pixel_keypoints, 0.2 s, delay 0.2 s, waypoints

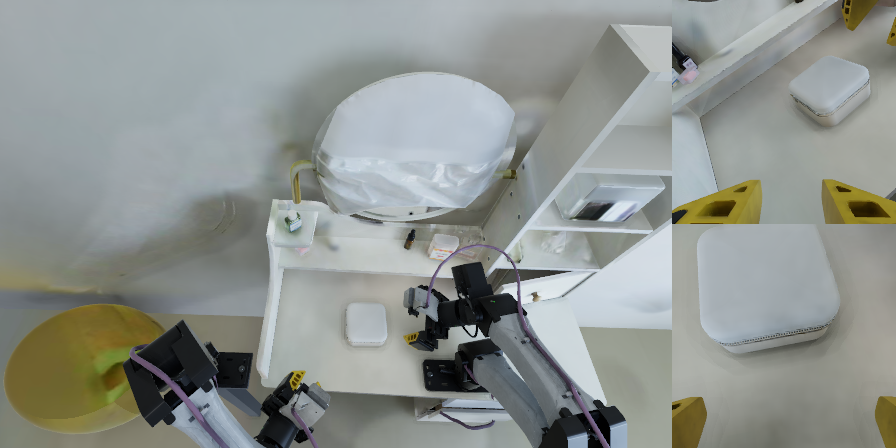R 179 231 857, -71 28 64, 19 -81 56, 85. L -56 315 703, 41 -48 77, 77 64 -1, 31. Camera 896, 3 -57 -82

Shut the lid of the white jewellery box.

done
